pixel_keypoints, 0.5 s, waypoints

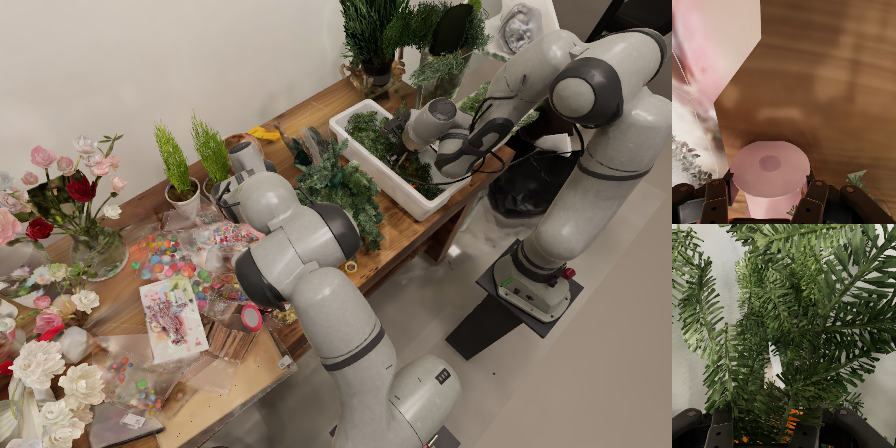R 205 -219 1249, -20 20 96, 80 -54 27, 51. L -159 34 1190, 28 67 69, 60 -68 43, 57. Camera 1049, 0 -53 -85

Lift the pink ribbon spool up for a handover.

R575376478554404482568392479 L432473486451506481444518494
